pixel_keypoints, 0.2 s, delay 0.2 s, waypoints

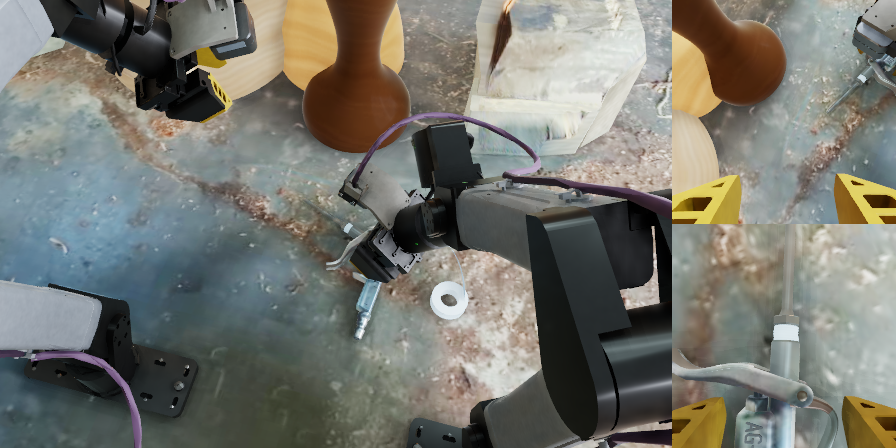R 51 22 780, -47 16 87, 56 -70 44, 55. L -127 -155 634, 55 16 82, 17 94 -30, 44. Camera 708, 0 -50 -87

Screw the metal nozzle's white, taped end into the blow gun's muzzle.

R603495467530549472561488473 L289218500387328498381247500
